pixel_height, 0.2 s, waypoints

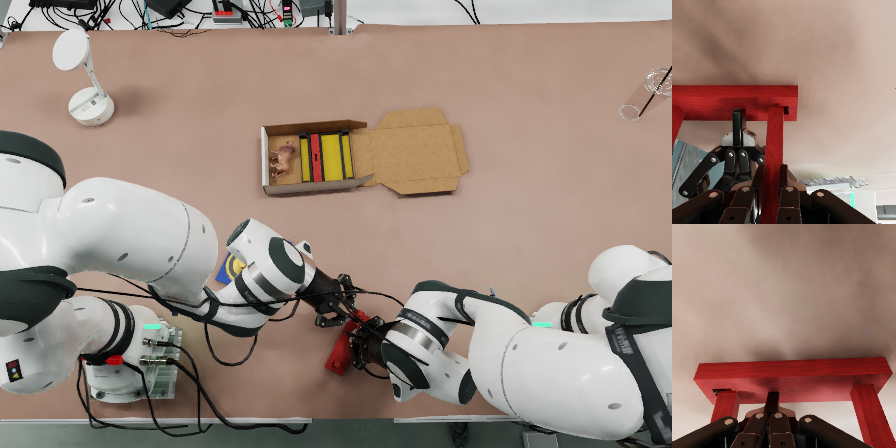R 22 1006 80, -56 78 29, -48 -1 -88, 0. L 33 943 119, 66 66 -36, 47 1 88, 16. Camera 1037, -1 94 34, 100 1 0

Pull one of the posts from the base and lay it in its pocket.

R352335018501500498500 L357315093501500500484
